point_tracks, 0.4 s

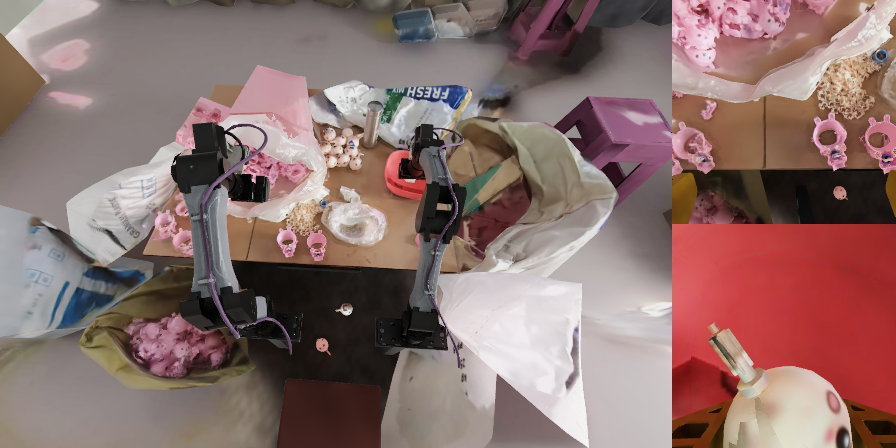R 274 -178 1097, 1 17 99, 100 6 -2, 43. L -237 -86 751, 0 2 100, 100 6 0, 93. Camera 1336, 2 -49 -87
0: (418.7, 164.1, 0.979)
1: (401.5, 175.4, 1.098)
2: (418.7, 176.5, 1.096)
10: (224.8, 182.5, 0.631)
11: (264.6, 191.3, 0.751)
12: (220.1, 188.8, 0.751)

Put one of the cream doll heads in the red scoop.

0: (420.4, 162.7, 1.002)
1: (404.8, 169.8, 1.122)
2: (418.9, 170.6, 1.121)
10: (224.7, 182.5, 0.631)
11: (264.6, 191.3, 0.751)
12: (220.1, 188.9, 0.751)
